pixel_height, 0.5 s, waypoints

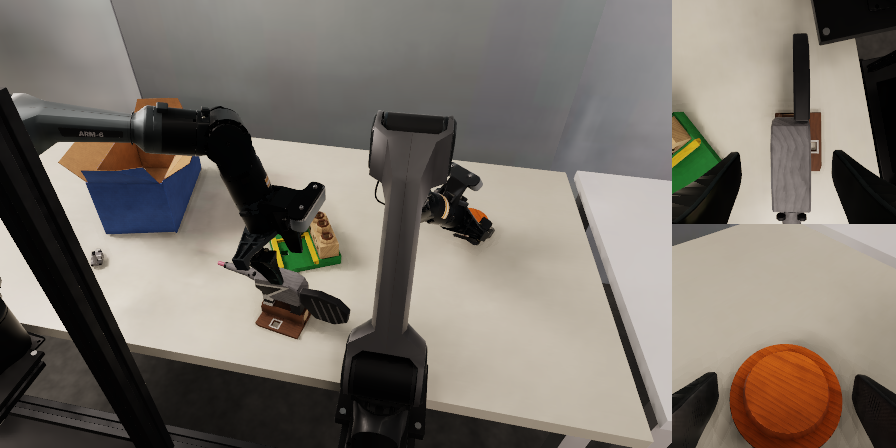R 284 603 740, 69 57 45, 56 -2 -83, 94. L -74 501 509, 29 96 -6, -37 5 -93, 64. Camera 630, 1 64 77, 100 -1 0

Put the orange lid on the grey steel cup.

R471219028500501500494 L283263127499500503501
